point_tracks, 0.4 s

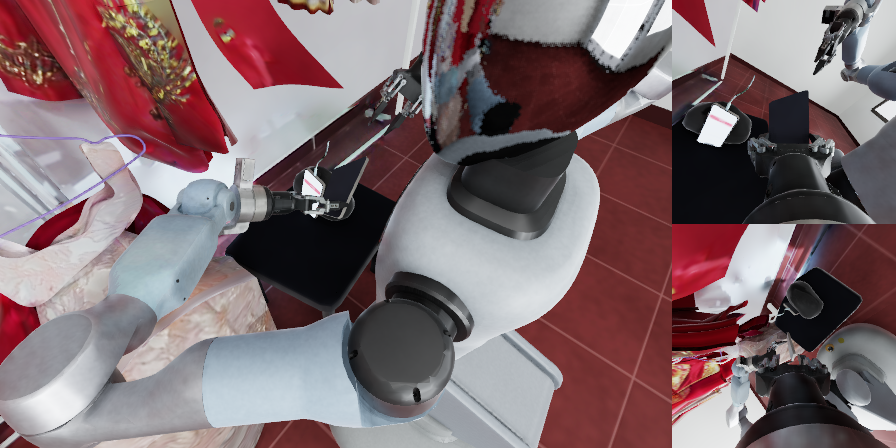R 95 -214 772, -59 70 40, 79 42 44, 43. L -2 -52 830, 81 -5 59, 59 18 -79, 93. Camera 1297, -1 -59 -81
0: (416.9, 78.9, 0.724)
1: (368.6, 118.3, 0.758)
2: (389.8, 133.8, 0.786)
10: (290.0, 202.5, 0.759)
11: (349.9, 205.0, 0.785)
12: (321.7, 198.8, 0.874)

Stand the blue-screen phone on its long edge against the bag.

0: (413.6, 76.5, 0.700)
1: (366.4, 120.3, 0.739)
2: (387.6, 132.3, 0.772)
10: (292.8, 199.0, 0.741)
11: (348.8, 193.4, 0.777)
12: (330.8, 194.4, 0.837)
